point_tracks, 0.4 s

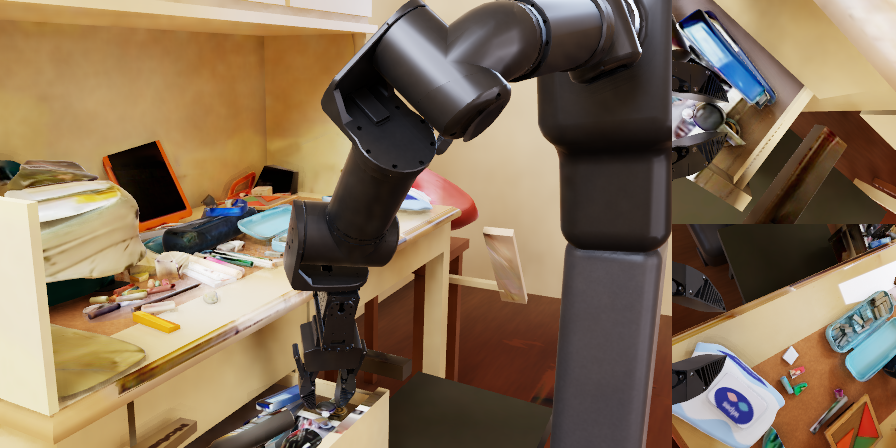R 218 -174 1579, -38 93 -4, -56 -19 81, 45. L -16 265 1031, -6 80 60, 99 -3 15, 31. Camera 528, 0 -97 -23
0: (448.8, 101.8, 1.584)
1: (439.3, 150.6, 1.553)
2: (420.6, 147.8, 1.605)
10: (330.1, 344.5, 0.958)
11: (342.1, 397.8, 1.035)
12: (308.8, 400.3, 1.027)

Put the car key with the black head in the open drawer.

0: (448.7, 101.7, 1.584)
1: (439.4, 150.6, 1.552)
2: (420.4, 147.8, 1.606)
10: (330.6, 347.0, 0.959)
11: (347.1, 400.1, 1.035)
12: (305.4, 403.4, 1.026)
